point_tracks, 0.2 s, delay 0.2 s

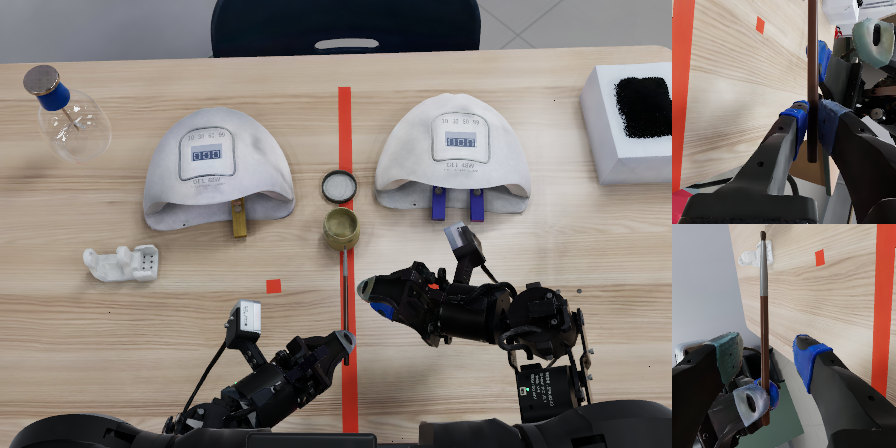R 40 83 765, -84 -8 53, 43 48 76, 32. L 13 131 746, 72 -38 59, 39 -48 -78, 6. Camera 867, -3 -41 -91
0: (469.4, 311.4, 0.701)
1: (361.5, 286.5, 0.745)
2: (379.2, 304.4, 0.785)
10: (264.1, 397.1, 0.675)
11: (351.9, 336.4, 0.736)
12: (342.7, 344.3, 0.756)

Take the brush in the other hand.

0: (469.6, 311.8, 0.701)
1: (361.6, 286.6, 0.745)
2: (379.5, 304.7, 0.785)
10: (265.2, 398.2, 0.676)
11: (351.7, 338.7, 0.739)
12: (344.5, 344.9, 0.755)
